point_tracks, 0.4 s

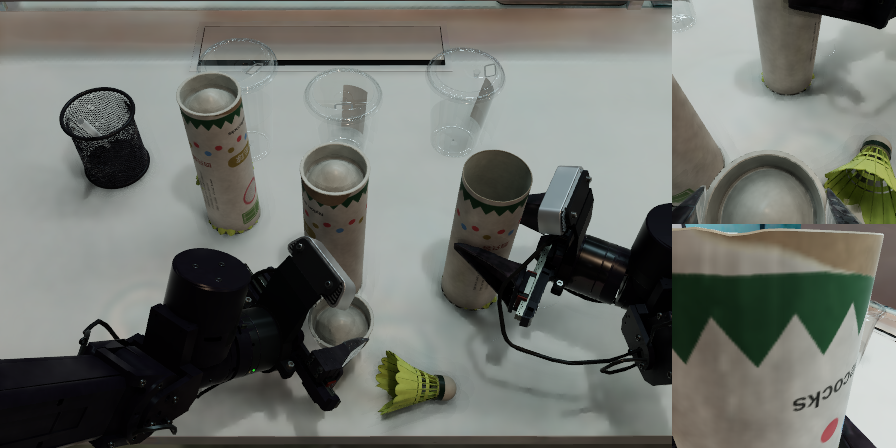R 149 2 724, -88 -35 32, 47 -72 51, 64. L 4 95 705, 72 -9 69, 55 68 -48, 66. Camera 702, -1 -59 -81
0: (595.4, 268.7, 0.687)
1: (464.3, 256.1, 0.703)
2: (493.8, 197.5, 0.746)
10: (243.2, 343.5, 0.623)
11: (364.0, 351.4, 0.684)
12: (316.7, 287.7, 0.726)

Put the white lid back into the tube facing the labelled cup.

0: (595.6, 268.7, 0.687)
1: (472.0, 241.3, 0.713)
2: (487.2, 211.1, 0.736)
10: (299.9, 281.6, 0.538)
11: (410.0, 269.1, 0.617)
12: (375.6, 236.6, 0.637)
